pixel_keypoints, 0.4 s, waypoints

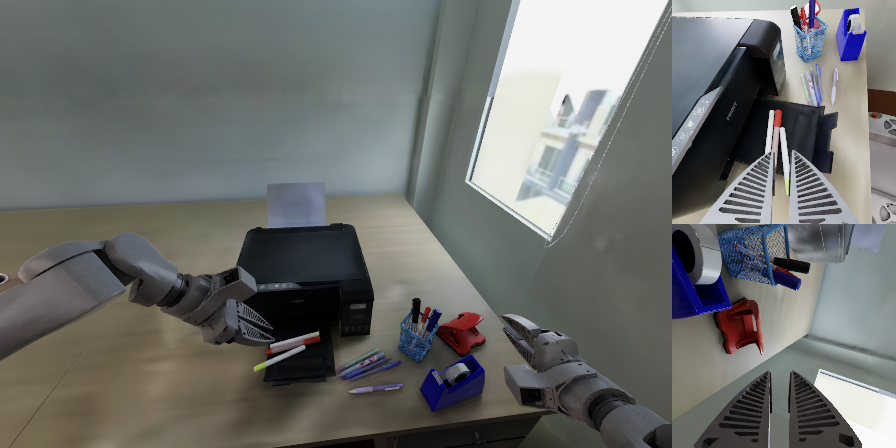R 395 229 617, 6 -14 99, -21 -97 -13, 24. L -157 251 614, 46 58 68, 35 58 -73, 19. Base. Camera 675, 0 -86 -51

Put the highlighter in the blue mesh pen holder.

R709699500673665501671635499 L376659524418695517415677510 B500500500
